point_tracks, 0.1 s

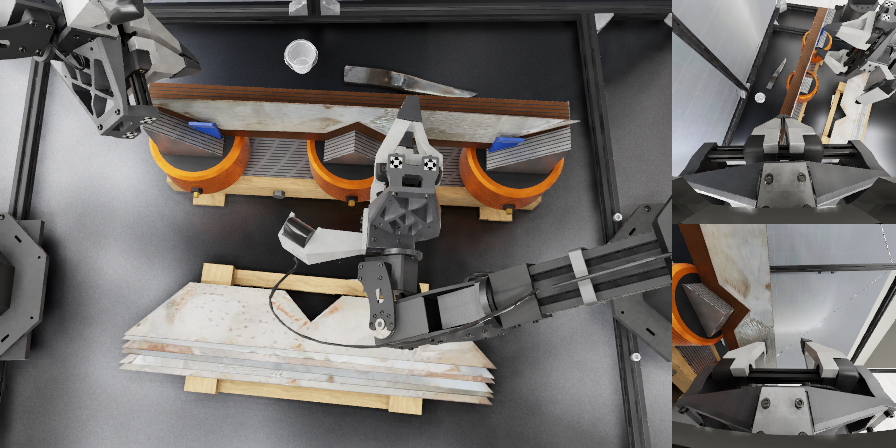R 73 -108 621, 7 -97 25, -1 -25 -97, 55. L -146 -158 594, 62 -5 78, 29 94 -17, 0. Camera 805, -1 -26 -97
0: (401.0, 232.4, 0.591)
1: (402.8, 134.4, 0.657)
2: (410.4, 104.0, 0.584)
10: (72.0, 40.9, 0.500)
11: (191.3, 73.1, 0.592)
12: (186.3, 55.1, 0.596)

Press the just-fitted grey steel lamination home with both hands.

0: (431.5, 229.3, 0.577)
1: (428.0, 133.4, 0.648)
2: (437.8, 98.7, 0.577)
10: (70.1, 44.6, 0.503)
11: (189.1, 76.2, 0.595)
12: (184.1, 58.3, 0.599)
